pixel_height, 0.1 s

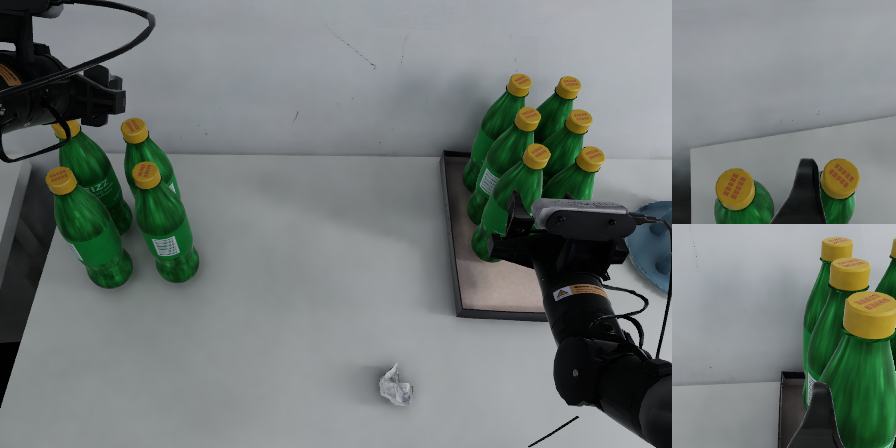R 260 514 383, 2 21 98, 100 1 -2, 53. L -230 398 430, 13 61 78, 99 0 -17, 53. Camera 721, 4 83 56, 100 -5 0

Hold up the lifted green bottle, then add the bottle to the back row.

R544205207501501499499 L096117284486500503501
